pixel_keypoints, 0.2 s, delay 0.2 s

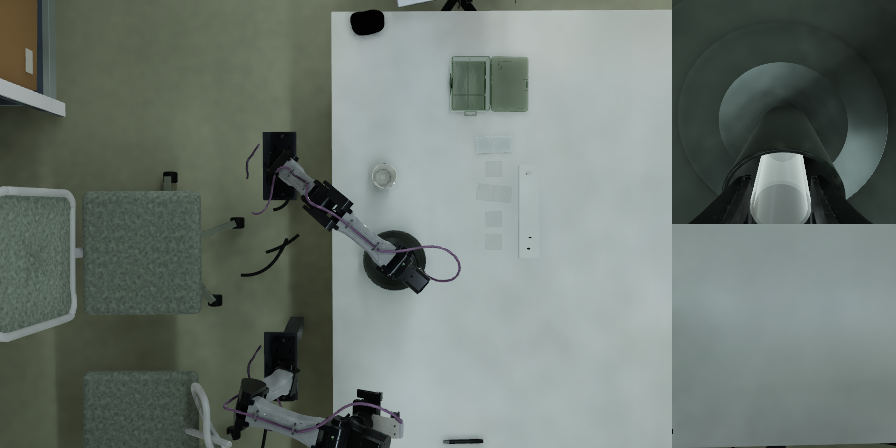R 111 495 1689, 48 -2 88, -2 100 4, 90. L 175 109 1907, 7 3 100, -64 76 3, 23. Camera 1987, -1 2 -100

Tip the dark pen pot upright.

L558556501555562500562549501
